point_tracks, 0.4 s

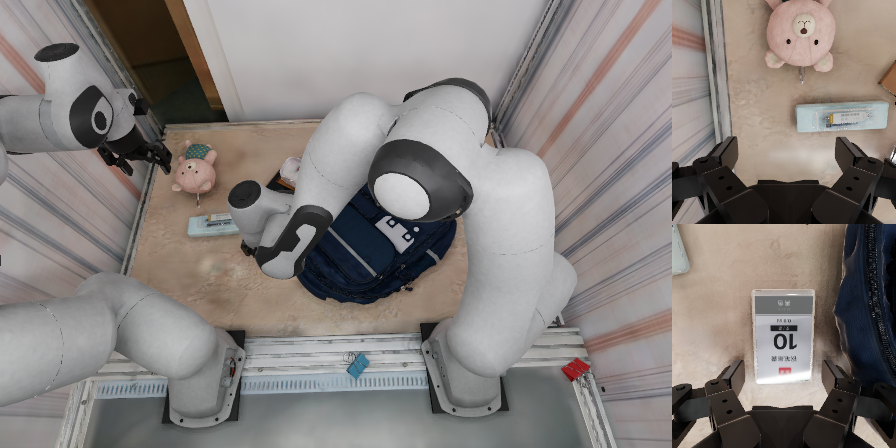R -172 99 1016, 3 48 88, 99 10 -9, 68. L -458 -129 902, 2 48 87, 100 -4 -1, 85. Camera 951, -2 -48 -88
0: (265.0, 240.5, 0.911)
1: (258.1, 258.0, 1.020)
2: (289.2, 261.5, 1.013)
10: (122.8, 137.4, 0.797)
11: (170.2, 170.4, 0.901)
12: (127.4, 172.0, 0.902)

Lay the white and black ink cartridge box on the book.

0: (264.5, 240.4, 0.911)
1: (257.6, 257.9, 1.020)
2: (288.8, 261.4, 1.013)
10: (123.0, 137.4, 0.797)
11: (170.3, 170.5, 0.902)
12: (127.5, 172.0, 0.902)
